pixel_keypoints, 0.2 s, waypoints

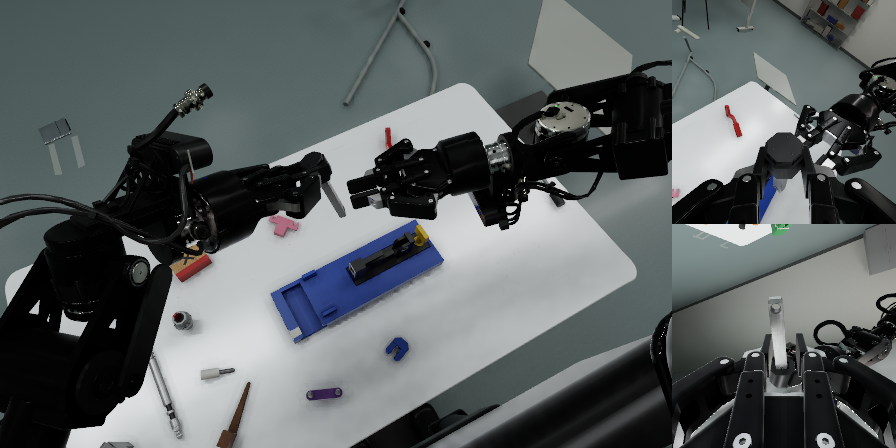R 30 -40 589, -96 26 8, 14 72 -68, 25. L -30 -63 547, 66 -36 65, 75 24 -62, 32. Camera 847, 0 -45 -89

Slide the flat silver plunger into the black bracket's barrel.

R617412500526430502532467497 L396472500481426519470421482
